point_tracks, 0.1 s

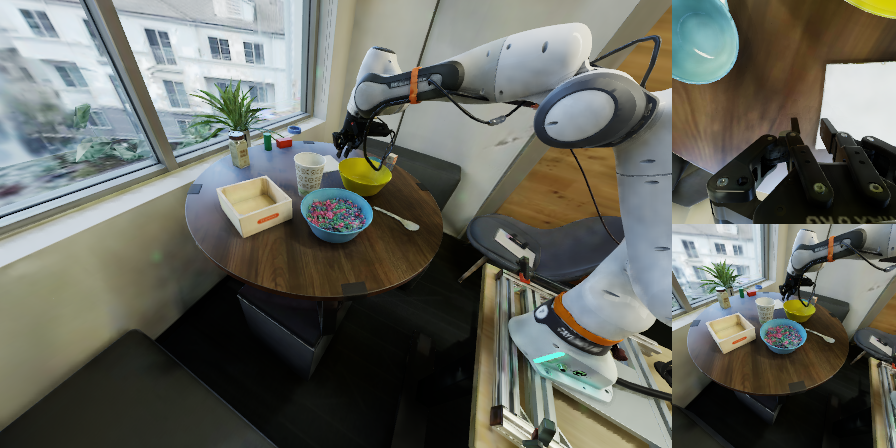R 26 -274 827, -30 59 76, -86 18 -47, 30. Camera 374, 13 -74 -66
0: (353.5, 126.1, 0.736)
1: (347.8, 154.5, 0.839)
2: (337.2, 154.8, 0.815)

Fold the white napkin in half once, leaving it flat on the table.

0: (352.9, 125.5, 0.738)
1: (346.9, 153.9, 0.840)
2: (336.3, 153.9, 0.817)
